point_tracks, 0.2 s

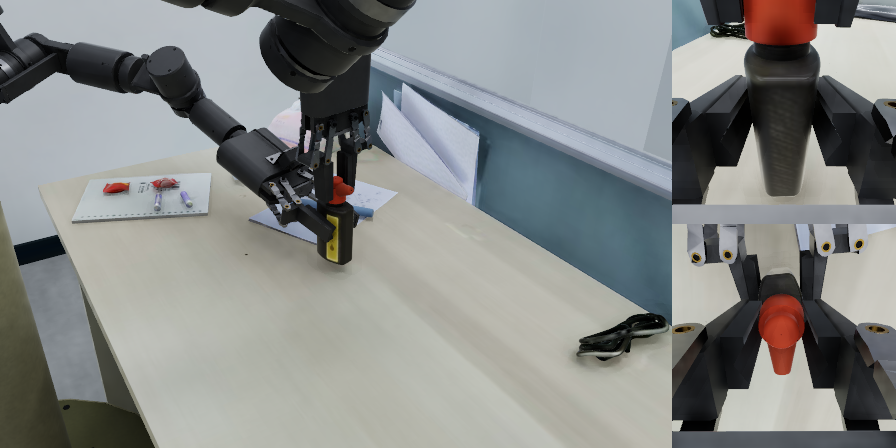R -1 -51 864, 0 87 50, 75 -33 58, 24. L 1 -1 890, 69 57 -45, -70 36 -62, 33. Camera 511, 0 -87 -50
0: (335.4, 96.3, 0.805)
1: (322.1, 190.0, 0.852)
2: (347.6, 180.0, 0.877)
10: (278.5, 175.0, 0.943)
11: (322.8, 230.3, 0.873)
12: (350.1, 216.3, 0.906)

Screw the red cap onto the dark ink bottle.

0: (335.3, 98.3, 0.805)
1: (325.9, 188.2, 0.861)
2: (344.2, 185.1, 0.869)
10: (279.1, 172.1, 0.937)
11: (328.8, 224.2, 0.871)
12: (347.3, 214.7, 0.893)
